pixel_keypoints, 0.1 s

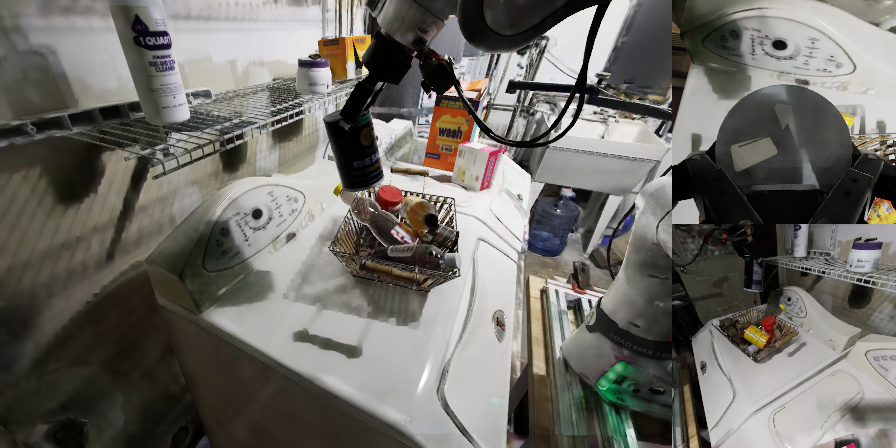R 17 -170 570, -46 64 61, 32 -52 79, 84. Camera 479, 3 -84 -53

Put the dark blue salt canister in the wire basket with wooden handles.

R553304518512401547521383489
